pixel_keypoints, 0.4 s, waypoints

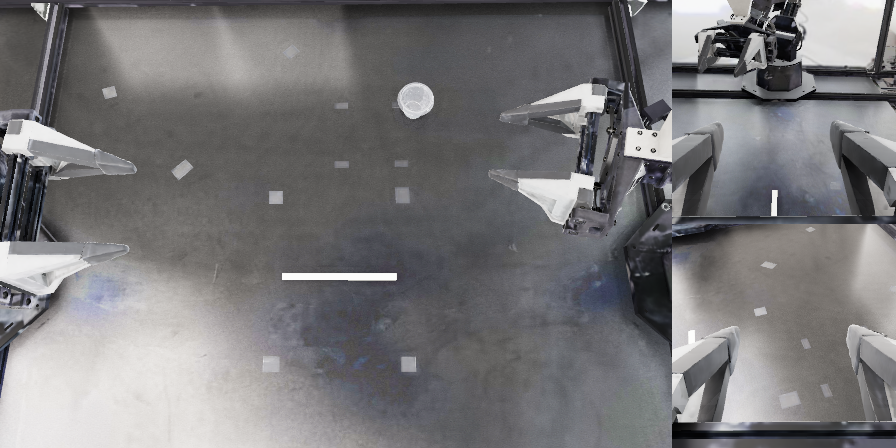R 172 -79 546, -95 -18 27, 26 -92 30, 60. L -172 -13 422, 100 0 -1, 0 96 -30, 60. Camera 691, -1 -28 -96

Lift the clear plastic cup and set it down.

R693367715590365761621296744 L135475500
